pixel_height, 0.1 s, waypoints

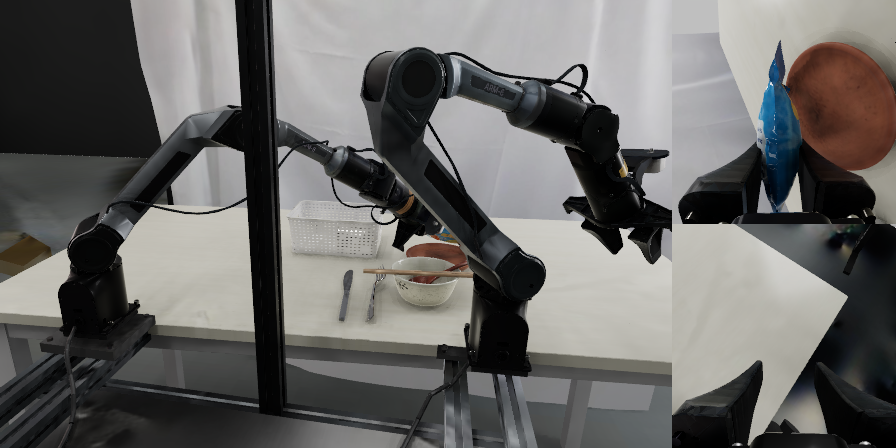R 433 252 652, 55 82 16, 42 -10 -90, 48. L 205 322 973, 60 54 59, -47 83 -29, 25. Camera 413, 0 31 95, 100 0 0

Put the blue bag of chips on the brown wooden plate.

R634248161499499499501 L434231080499501500498
